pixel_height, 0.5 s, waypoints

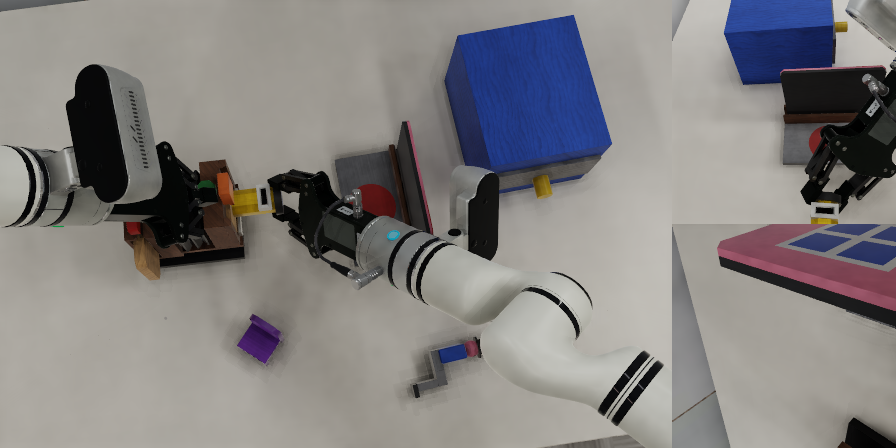R -53 842 251, -68 56 48, 8 71 -70, 32. L -123 744 225, 51 83 21, 20 12 -97, 0. Camera 921, 0 97 26, 100 0 0

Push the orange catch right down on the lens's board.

R285200078500500500483 L219181175491496494500
